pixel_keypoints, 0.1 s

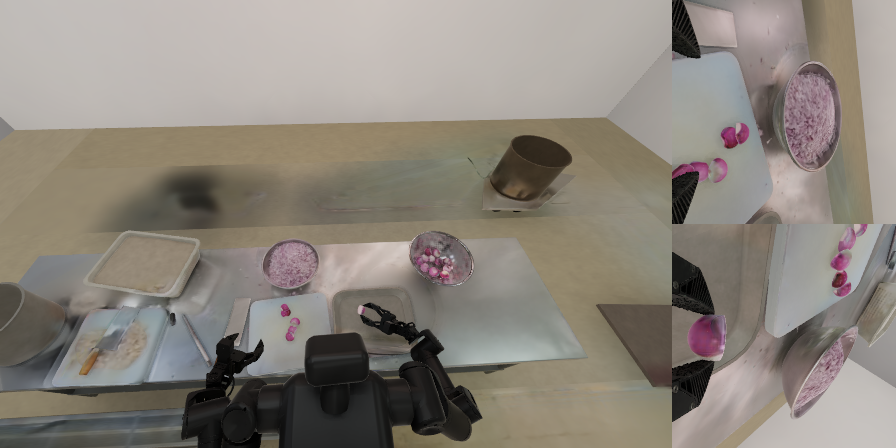R 133 433 1271, -78 -19 60, 31 -95 10, 42. L -348 455 1047, 17 -28 95, 98 18 -13, 95. Camera 1346, 1 -62 -78

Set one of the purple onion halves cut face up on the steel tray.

R552640523531626521532621522
